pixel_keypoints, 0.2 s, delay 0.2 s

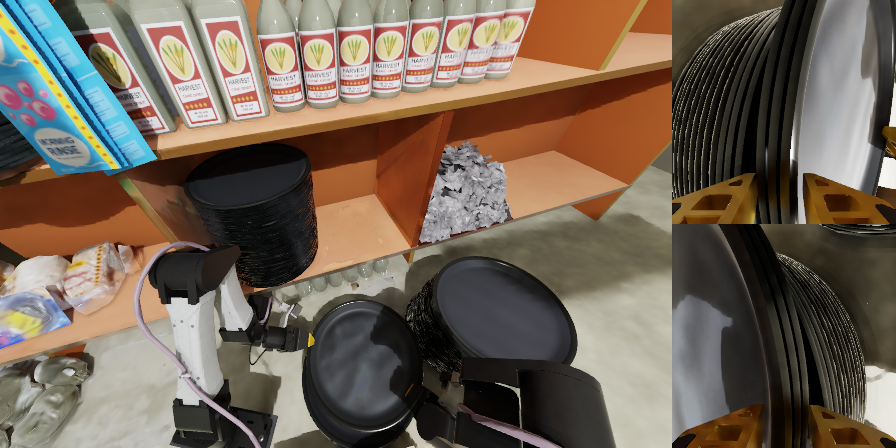R 203 432 582, -22 13 97, 72 69 7, 22. L -82 352 696, 88 30 38, 48 -45 -75, 21. Camera 865, -8 -72 -69

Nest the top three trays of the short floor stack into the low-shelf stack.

R609809510570748506584769507 L437669508480675500472678512
